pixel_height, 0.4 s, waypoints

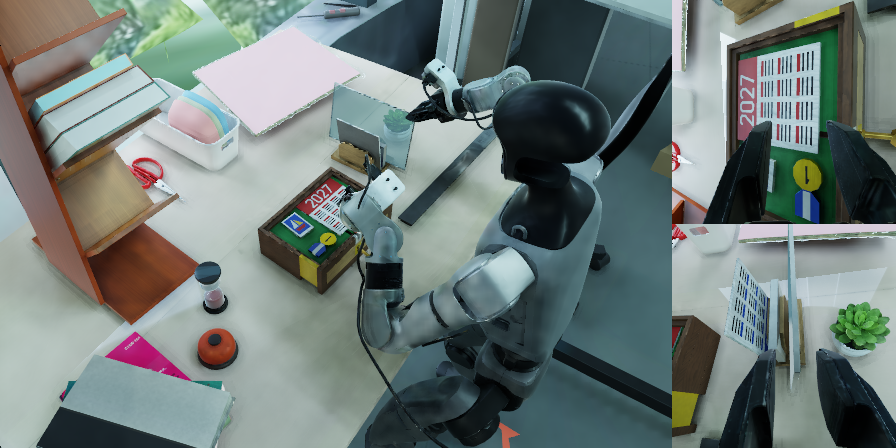R 161 861 1031, -73 58 36, 55 17 82, 26. L 37 888 794, -6 72 69, 64 56 -53, 34. Camera 1012, 0 76 65, 100 0 0

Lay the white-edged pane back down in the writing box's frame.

R395118125501500501499 L355210123500500500500
